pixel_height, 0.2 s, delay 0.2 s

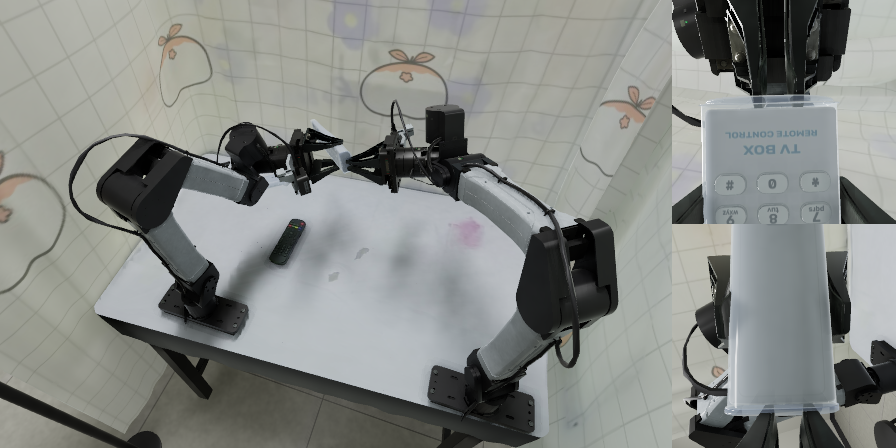R 38 501 574, -95 23 23, 19 97 -17, 13. L 7 512 618, 98 -18 -8, 16 97 -15, 51. Camera 812, 0 77 64, 100 -1 0

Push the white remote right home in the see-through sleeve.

R351160313500501500499 L338154300500501500459
